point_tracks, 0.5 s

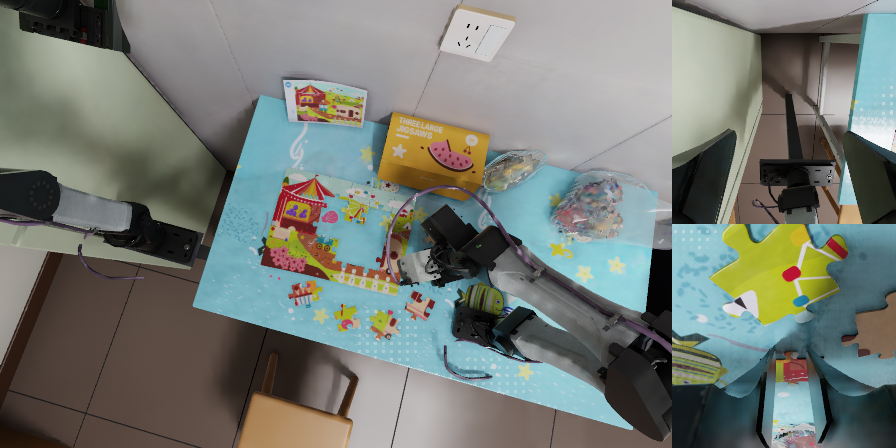R 270 81 817, 1 18 98, -25 -95 18, 25. L -385 -301 594, 14 -29 95, 97 24 -7, 87. Camera 832, 0 -18 -98
0: (477.8, 254.8, 0.699)
1: (460.8, 270.2, 0.813)
2: (454.5, 250.5, 0.821)
10: (28.6, 19.6, 0.480)
11: (128.6, 44.4, 0.590)
12: (67.5, 30.6, 0.598)

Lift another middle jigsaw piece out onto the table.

0: (469.8, 245.9, 0.659)
1: (447.9, 258.8, 0.776)
2: (443.8, 237.2, 0.780)
10: (28.5, 19.7, 0.480)
11: (128.6, 44.5, 0.590)
12: (67.4, 30.5, 0.597)
